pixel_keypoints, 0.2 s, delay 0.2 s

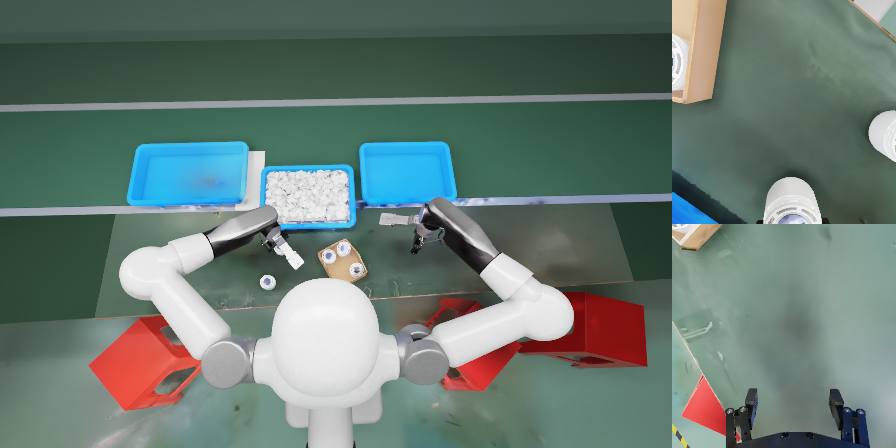R 283 60 1152, 0 32 95, 25 -92 31, 68. L -221 78 1237, -1 32 95, -74 63 -22, 52. Camera 1273, 1 -32 -95

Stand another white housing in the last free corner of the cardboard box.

R587510500576544499581506501 L454521444454537454461531445
